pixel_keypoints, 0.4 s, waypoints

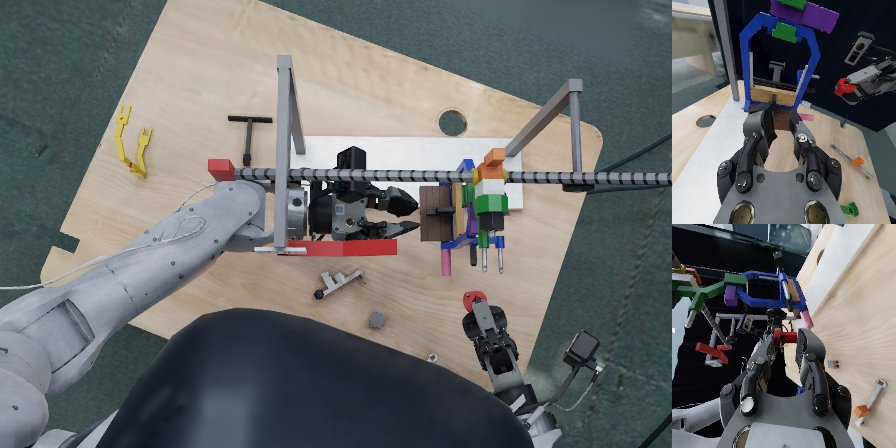R 197 116 898, -25 -89 38, 25 32 92, 30. L 107 -10 941, 100 2 4, 0 92 -39, 17. Camera 1092, 0 -16 -99

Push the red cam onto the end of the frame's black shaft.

R631730529593606521600603488 L460506478546535466543499503
